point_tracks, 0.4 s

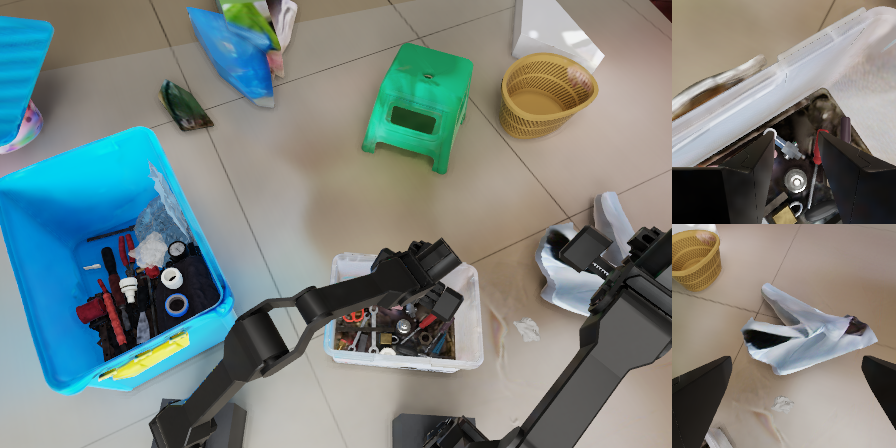R 447 73 684, 55 -14 83, 68 64 -34, 86. L 182 128 963, 33 11 94, 79 51 -34, 30. Camera 1071, 1 -48 -88
0: (629.1, 293.0, 0.585)
1: (598.9, 249.0, 0.702)
2: (662.2, 296.4, 0.666)
10: (411.2, 285.0, 0.851)
11: (430.9, 290.3, 0.955)
12: (410.9, 277.4, 0.972)

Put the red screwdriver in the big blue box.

0: (628.8, 292.9, 0.585)
1: (598.7, 248.9, 0.703)
2: (662.0, 296.3, 0.666)
10: (421.4, 310.4, 0.902)
11: (439.1, 316.6, 1.004)
12: (422.1, 301.2, 1.022)
